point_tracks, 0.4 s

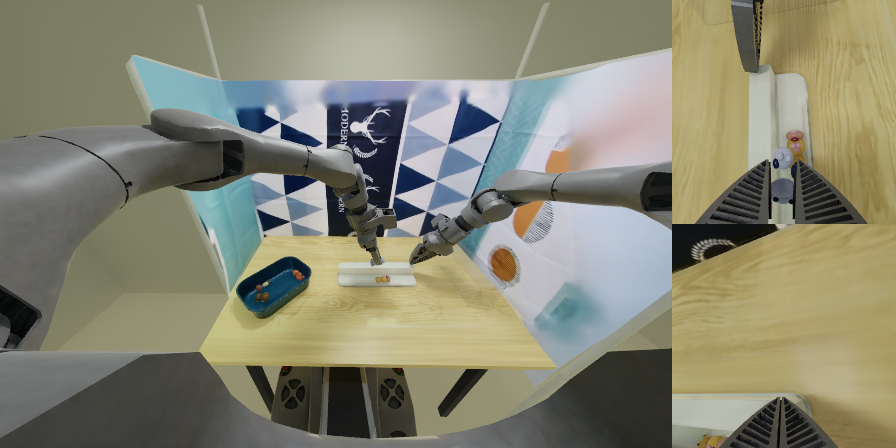R 307 150 758, -39 62 69, 91 37 18, 0. L 154 129 689, 36 73 58, -5 64 -77, 22. Base. Camera 578, 0 -86 -51
0: (434.2, 245.0, 0.675)
1: (410.0, 260.2, 0.756)
2: (414.1, 261.9, 0.759)
10: (369.8, 236.6, 0.620)
11: (378.8, 263.8, 0.673)
12: (377.4, 254.9, 0.706)
base: (0.000, 0.000, 0.000)

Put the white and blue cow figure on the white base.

0: (434.5, 245.6, 0.675)
1: (410.3, 261.0, 0.755)
2: (414.5, 262.6, 0.759)
10: (393.9, 245.1, 0.628)
11: (402.4, 269.6, 0.685)
12: (399.6, 262.2, 0.711)
